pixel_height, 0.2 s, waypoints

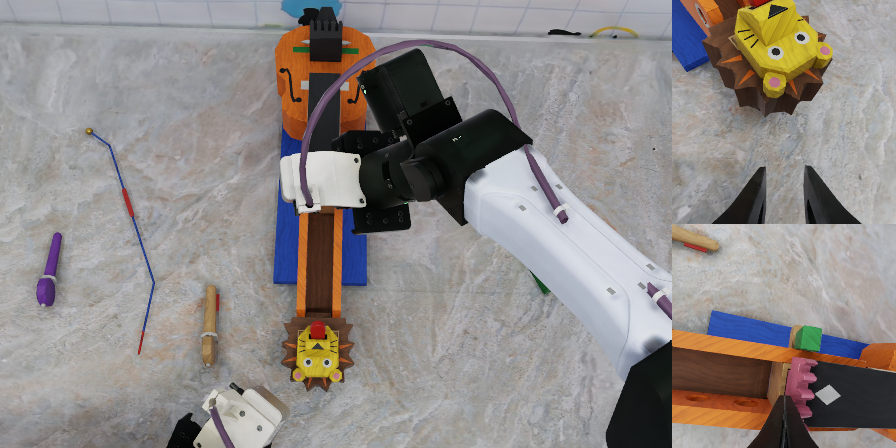R 12 689 398, -51 82 27, -13 -39 91, 0. L -55 750 163, 50 58 64, 78 1 -63, 19. Camera 841, 2 88 47, 100 -2 0

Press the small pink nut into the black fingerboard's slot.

R331187159504501502500 L265425091500500500501
